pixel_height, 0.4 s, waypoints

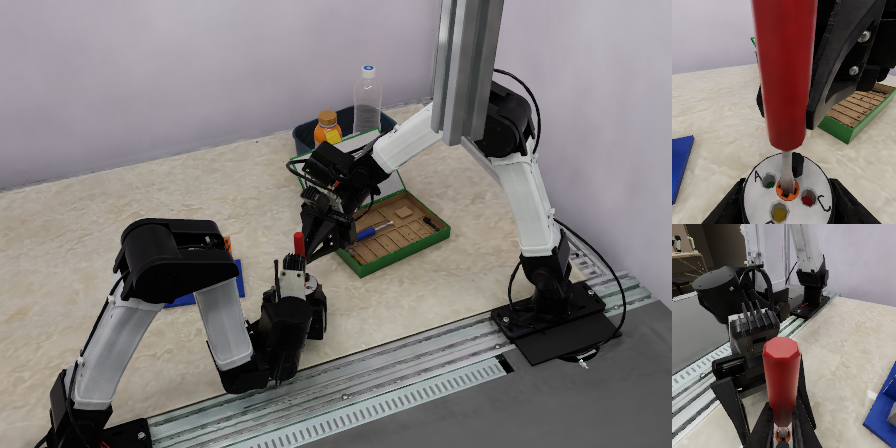R -60 787 854, -51 20 -84, -85 3 53, 15. L -65 851 838, 14 14 98, 99 0 -14, 56. Camera 909, 0 64 77, 100 1 0

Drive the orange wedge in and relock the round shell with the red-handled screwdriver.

R305258121502524498485 L302290058500500500459
